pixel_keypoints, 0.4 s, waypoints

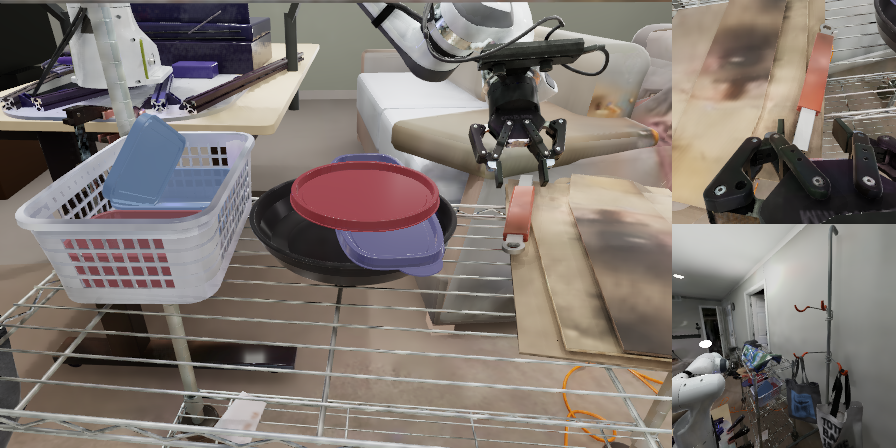R 277 -65 643, -4 94 -33, -98 2 18, 57. Camera 285, 1 -87 -49

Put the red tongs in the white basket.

R676336500703438499657439501
